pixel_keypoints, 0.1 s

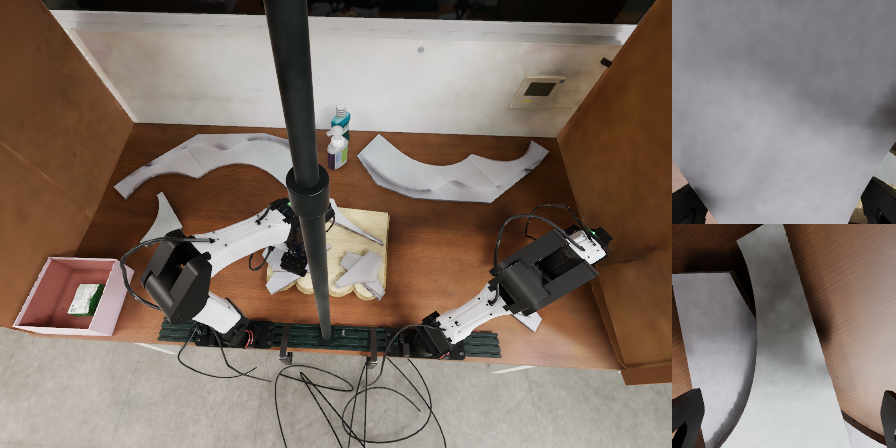R 538 156 902, 2 48 88, 82 49 -29, 83. L -85 100 890, 4 46 89, 38 -83 41, 75. Camera 916, -1 -48 -87

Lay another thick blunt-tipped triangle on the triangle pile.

R710566523671576518704603522 L463535522471548510464574527
